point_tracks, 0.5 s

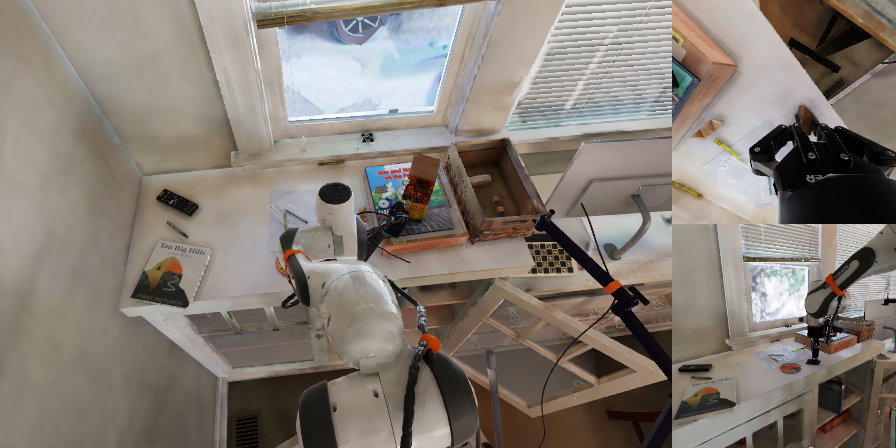R -4 116 1104, 0 53 85, -59 68 -43, 24. Camera 1013, 0 -54 -84
0: (334.3, 244.5, 1.002)
1: (339.1, 259.7, 1.113)
2: (329.7, 271.2, 1.095)

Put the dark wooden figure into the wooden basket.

0: (338.7, 237.9, 0.976)
1: (340.6, 257.6, 1.082)
2: (336.3, 262.9, 1.073)
